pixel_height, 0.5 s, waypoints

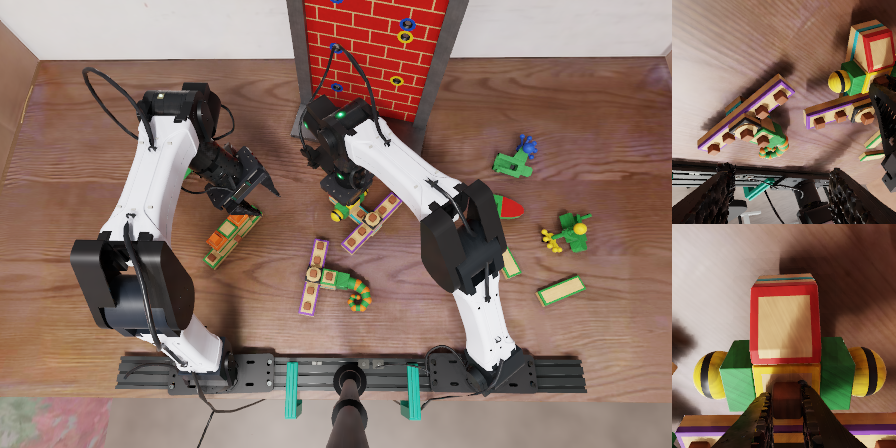R 21 788 342, 3 100 -5, 69 2 73, 13. L -136 695 295, 50 85 -14, 71 -31 63, 44. Camera 873, -1 94 34, 100 1 0

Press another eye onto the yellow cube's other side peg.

R347179101504553502487 L276212168505526503510
